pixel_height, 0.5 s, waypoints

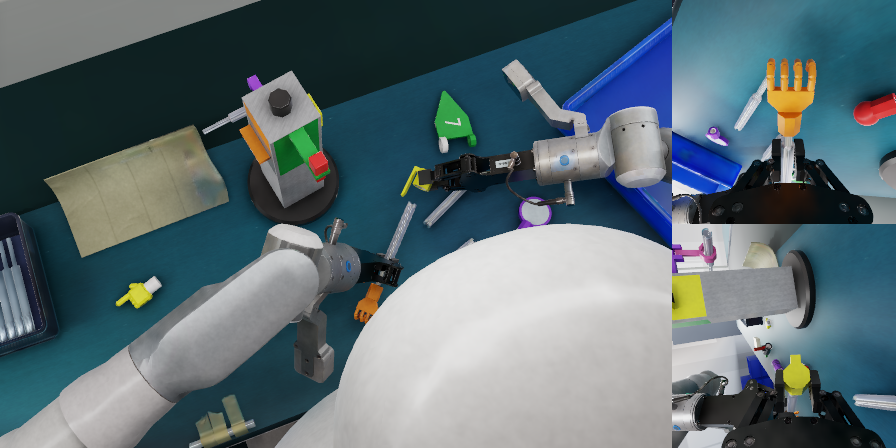R 127 955 325, -94 34 -4, 34 94 2, 21. L 64 969 215, 45 86 23, -85 33 42, 11. Camera 1034, 0 96 27, 100 0 0

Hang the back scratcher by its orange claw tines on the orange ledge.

R432180079500500500479 L348271081462461467489
